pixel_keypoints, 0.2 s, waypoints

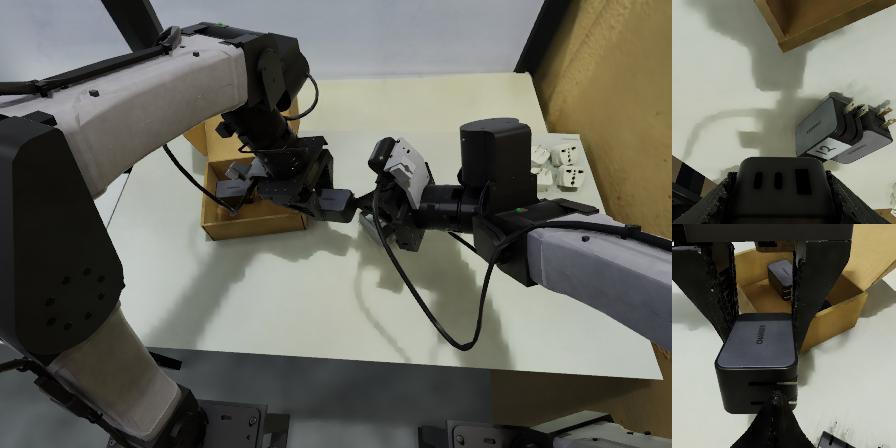R 39 -28 506, -80 -8 59, 40 -80 44, 0. L -21 -30 535, 43 56 70, 37 -82 43, 40. Camera 567, -5 -47 -88

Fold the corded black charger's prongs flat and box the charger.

R604470498523462515530446512 L442386503492453497480491506
